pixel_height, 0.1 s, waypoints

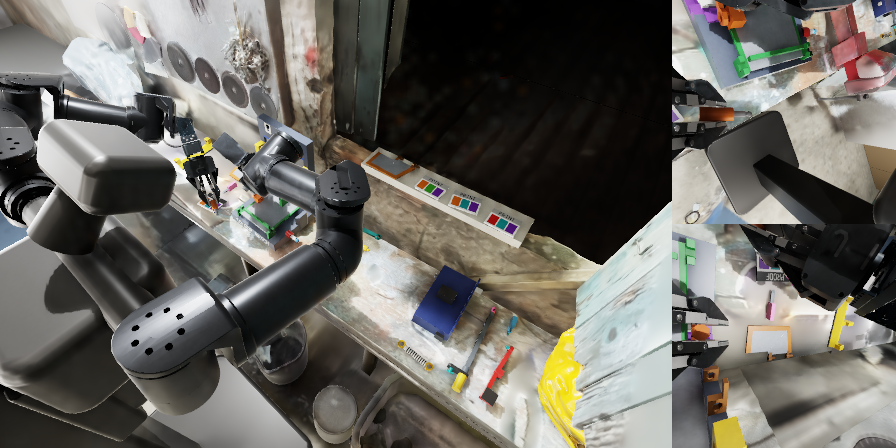R -238 723 760, -30 72 63, 63 -34 70, 16. L -352 751 707, 27 77 -58, -90 0 -43, 16. Camera 824, 0 77 64, 100 0 0

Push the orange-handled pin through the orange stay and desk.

R254180103500499500484 L212200074500501500484
